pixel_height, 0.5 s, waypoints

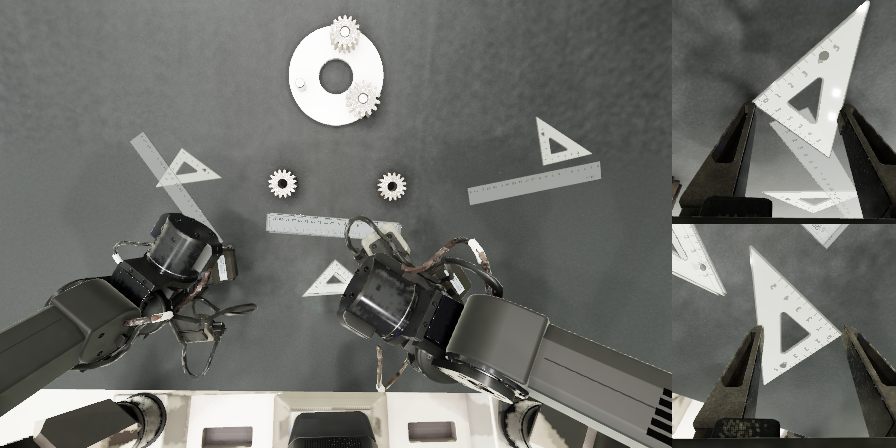R 100 484 -156, -1 100 1, 83 0 57, 54. L -202 550 -136, 0 100 1, -100 0 -8, 53. Camera 563, -1 99 -16, 100 1 0

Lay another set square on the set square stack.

R342289068500401499487 L204259040499500501487
